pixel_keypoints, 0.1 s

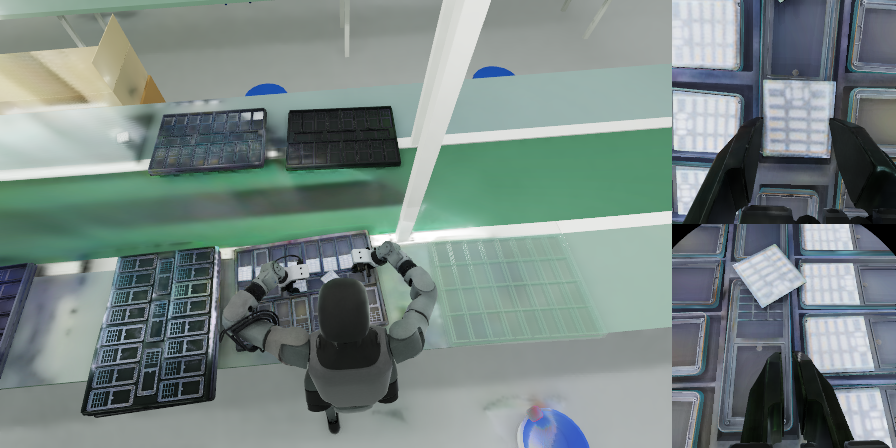R 66 167 1210, -68 46 57, -13 -84 52, 6. L -140 218 1185, 39 41 83, 17 85 -50, 46. Camera 1161, -3 -50 -87

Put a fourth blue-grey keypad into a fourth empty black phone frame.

R540548505516572507515566502 L444575505461602506460580502
